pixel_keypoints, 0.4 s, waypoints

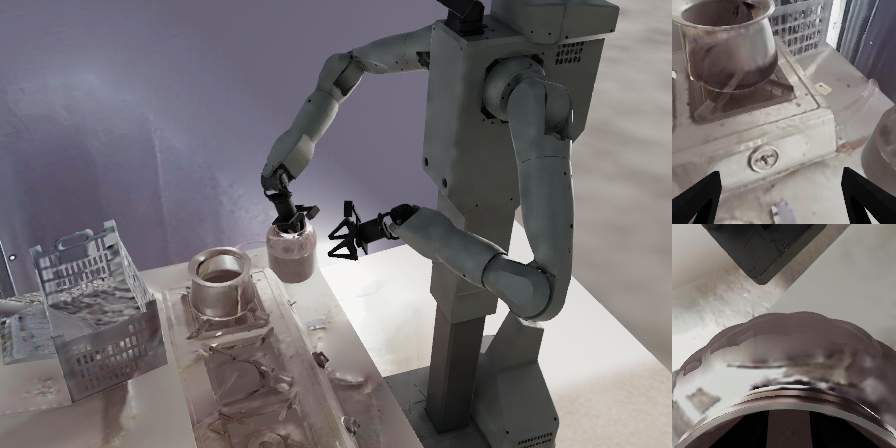R -119 43 2158, 32 83 45, -41 55 -72, 25. L -10 57 1866, -91 33 26, 3 -56 82, 74. Base. Head 0 54. Camera 1393, 0 -83 -56

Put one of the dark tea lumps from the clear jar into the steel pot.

R451475504468517505460531501 L537510500497515502496549498
